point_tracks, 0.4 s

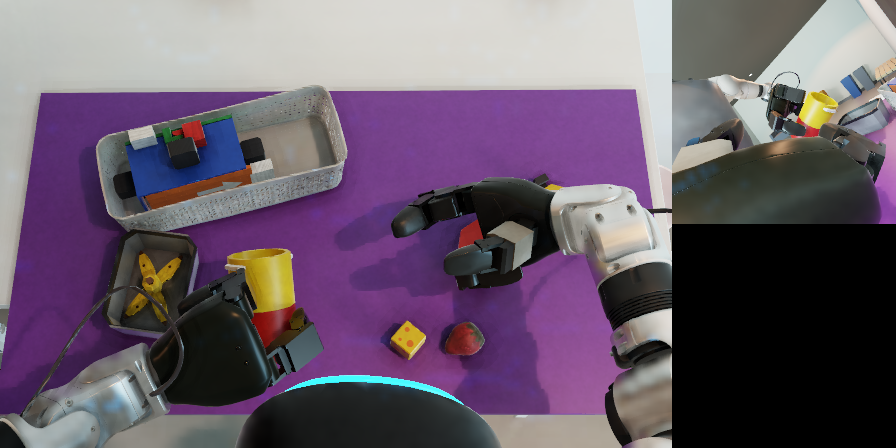R 78 16 762, -88 18 -43, -47 -38 80, 70, tips -33 40 137, -36 122 128, -56 41 57. L -62 89 778, 28 -27 92, 94 -9 -32, 54, tips 7 52 133, 7 116 137, 44 42 57. Camera 855, -1 -37 -93
0: (530.9, 218.4, 0.814)
1: (453.5, 263.8, 0.726)
2: (397.3, 223.1, 0.798)
3: (-0.033, 0.040, 0.137)
4: (-0.036, 0.122, 0.128)
5: (-0.056, 0.041, 0.057)
10: (211.5, 381.5, 0.668)
11: (305.2, 320.8, 0.766)
12: (229.7, 325.1, 0.790)
13: (0.007, 0.052, 0.133)
14: (0.007, 0.116, 0.137)
15: (0.044, 0.042, 0.057)

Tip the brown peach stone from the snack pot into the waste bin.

0: (533.3, 218.9, 0.814)
1: (457.4, 265.6, 0.725)
2: (398.1, 222.6, 0.801)
4: (-0.035, 0.121, 0.128)
10: (152.5, 415.4, 0.682)
11: (193.6, 335.4, 0.792)
12: (165.1, 348.7, 0.797)
